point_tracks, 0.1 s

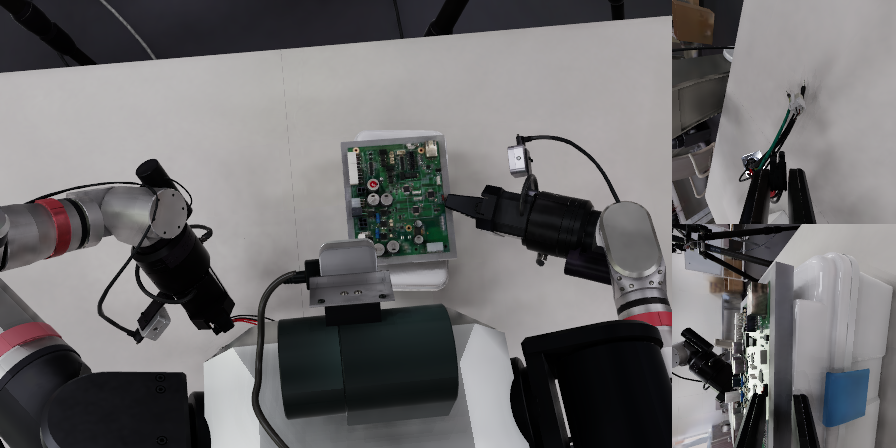R 183 -28 1078, -87 -22 44, 43 11 90, 18. L -173 146 1097, 37 68 63, -46 -45 76, 11. Camera 1212, 0 -15 -99
0: (535.4, 222.6, 1.025)
1: (453.3, 203.7, 1.061)
2: (460.1, 207.1, 1.095)
10: (184.8, 268.6, 1.022)
11: (220.6, 313.2, 1.109)
12: (227.5, 324.3, 1.085)

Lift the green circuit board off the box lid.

0: (535.3, 222.7, 1.025)
1: (454.8, 204.7, 1.069)
2: (458.4, 206.5, 1.087)
10: (180.1, 272.7, 1.040)
11: (221.8, 314.8, 1.124)
12: (224.9, 322.7, 1.108)
